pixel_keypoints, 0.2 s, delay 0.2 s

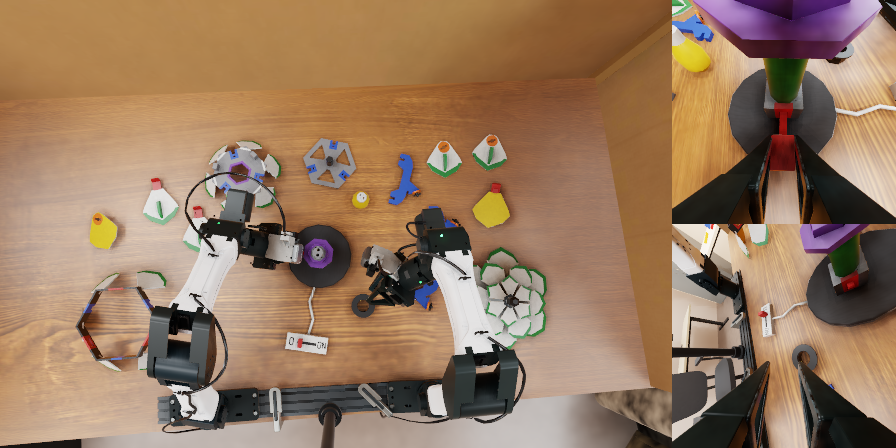R 81 145 980, -67 43 60, 22 -66 72, 28. L -95 65 1074, 71 20 67, -15 98 -14, 22. Camera 1115, 1 -12 -99

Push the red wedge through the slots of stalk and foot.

R582571500536612502540591498 L422531485466552484467538481
